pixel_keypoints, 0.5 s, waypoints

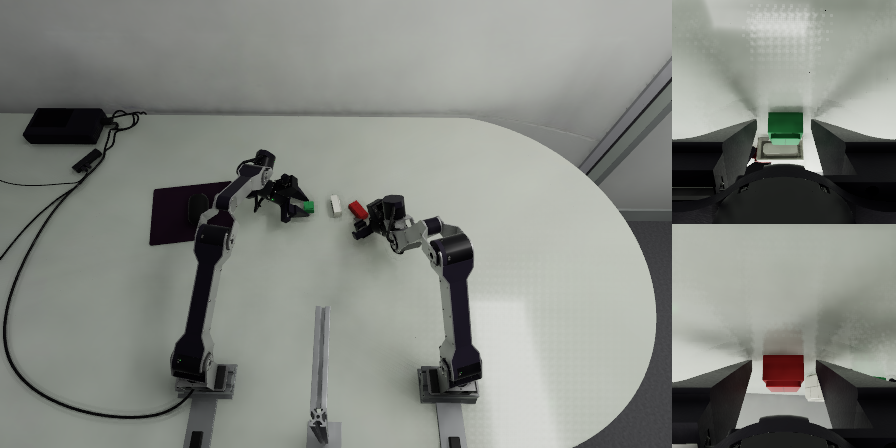R 84 -24 1206, -45 -24 86, -82 48 -30, 54. L -95 -53 1218, 70 33 63, -8 -85 52, 53. Camera 1029, 1 -52 -85

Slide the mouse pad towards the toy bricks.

R558491430544467438522486434 L427429440460437447460470441
